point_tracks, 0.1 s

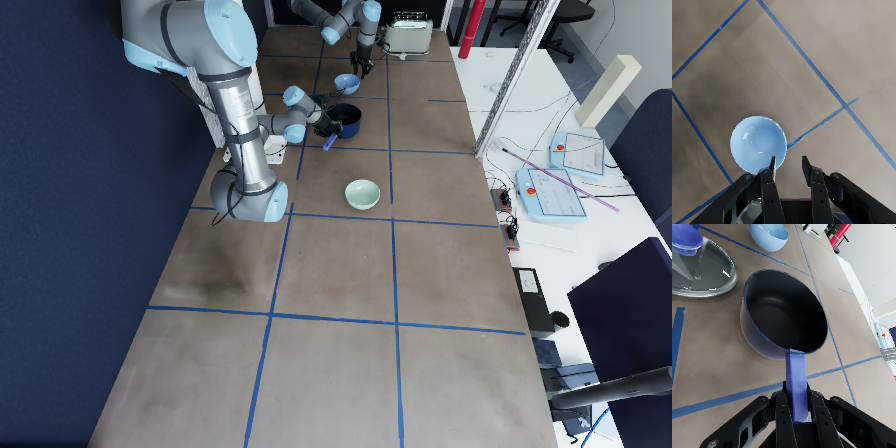R 6 -389 1402, 55 26 79, 83 -10 -54, 28. L 117 -749 1588, -11 48 87, 73 63 -26, 44. Camera 987, -1 -58 -82
0: (321.7, 122.2, 1.307)
1: (333.0, 137.6, 1.415)
2: (342.0, 134.9, 1.389)
10: (363.8, 52.0, 1.484)
11: (364.1, 78.1, 1.580)
12: (354.5, 71.6, 1.596)

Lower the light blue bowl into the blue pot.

0: (321.7, 122.2, 1.307)
1: (335.6, 136.8, 1.408)
2: (339.4, 135.7, 1.397)
10: (362.0, 59.8, 1.522)
11: (362.5, 84.8, 1.618)
12: (353.1, 78.4, 1.634)
